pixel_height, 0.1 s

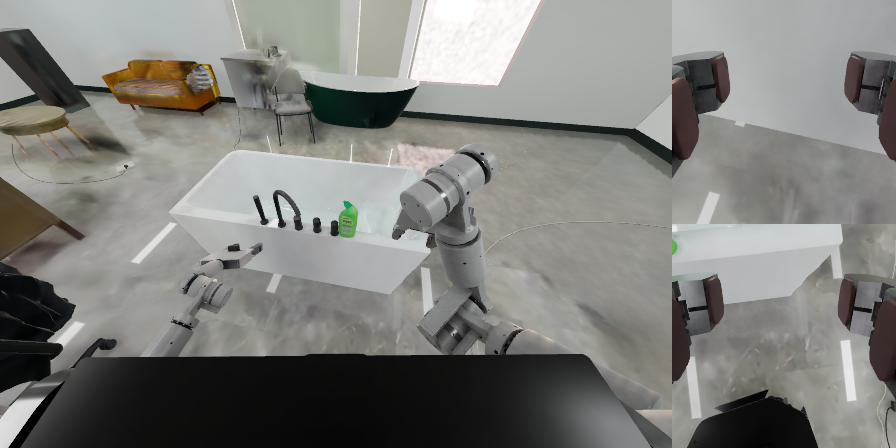R 271 587 451, 14 91 38, 94 1 -35, 101. L -440 871 619, -2 65 76, 100 1 2, 102. Base. Camera 1199, 0 75 66, 100 0 0

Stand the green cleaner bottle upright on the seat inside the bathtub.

R413239613 L249247328500500500500 B510503509
